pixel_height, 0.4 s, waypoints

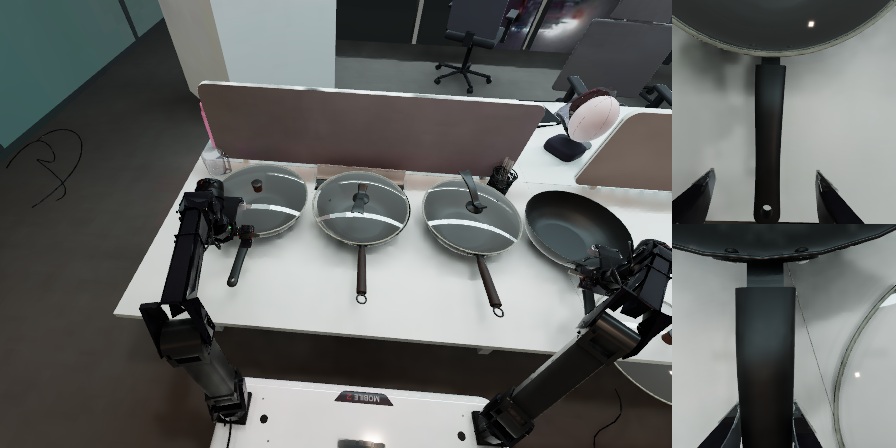R 730 781 412, 11 96 27, 93 0 -36, 28. L -261 696 495, 3 94 33, 100 0 -7, 59. Camera 874, 2 78 63, 100 -2 0

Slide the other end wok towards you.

R600308097499498500472 L235242178500500500501
